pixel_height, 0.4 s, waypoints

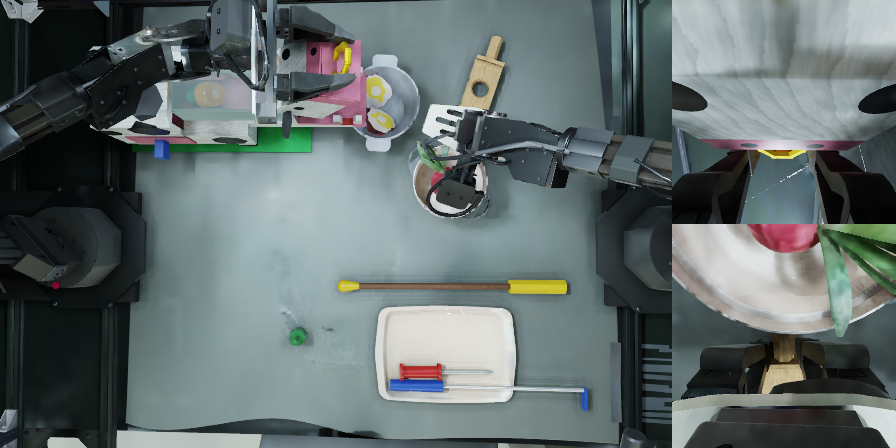R 174 838 190, 7 97 25, -95 -2 32, 18. L -18 589 215, 100 9 -1, 1 1 100, 39. Camera 859, -5 100 3, 100 5 0

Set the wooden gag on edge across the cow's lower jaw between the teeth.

R474116071497505502482 L346058270500500500494
